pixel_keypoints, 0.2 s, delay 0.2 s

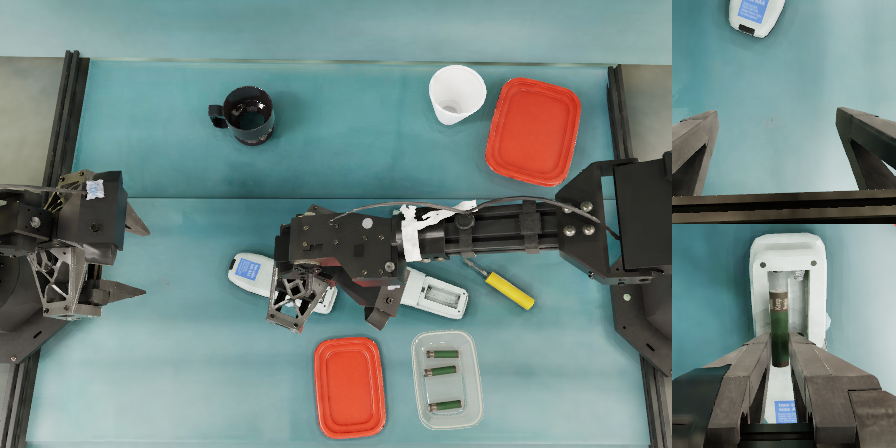R -46 77 805, -7 28 96, -34 90 -28, 9. L -230 44 695, 46 25 85, 2 96 -29, 66. Camera 835, 0 -29 -96

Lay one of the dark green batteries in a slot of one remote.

R469560504470578502466598505 L216521500302613499307501501
